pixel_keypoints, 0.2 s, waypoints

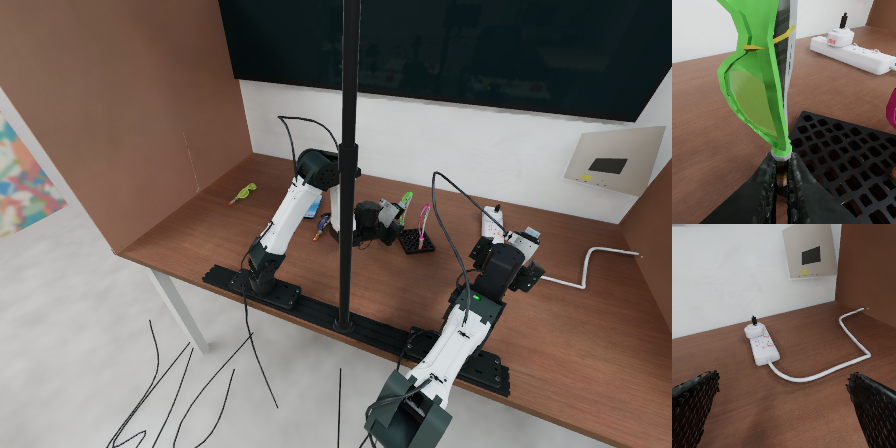R 427 68 700, 66 -39 65, 74 51 -44, 91. L 219 10 989, 81 -9 58, 53 54 -66, 10. Camera 675, 0 -77 -63

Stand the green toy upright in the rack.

R659578500650522502699562498 L538510500565507504561502497
